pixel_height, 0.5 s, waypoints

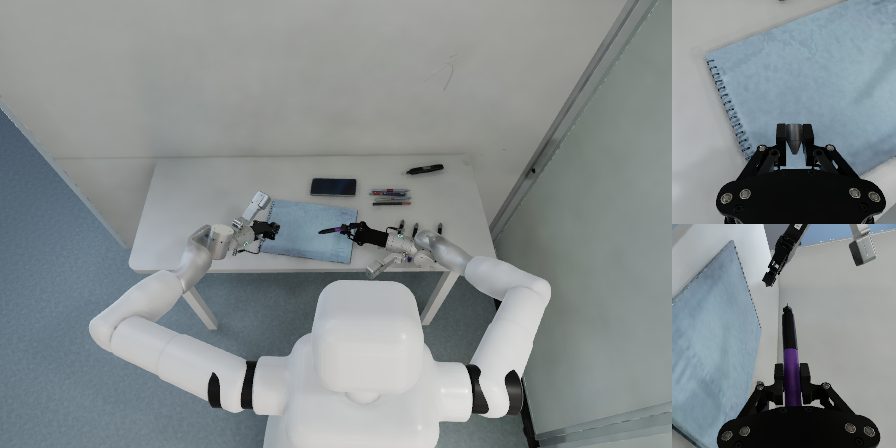R 39 1072 666, -94 7 33, -2 -99 14, 14. L -188 1111 700, 46 64 61, 83 -6 -56, 14. Camera 1179, 1 84 54, 100 -1 0

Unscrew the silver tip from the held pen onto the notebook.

R345230107500500500486 L274232023503475505486
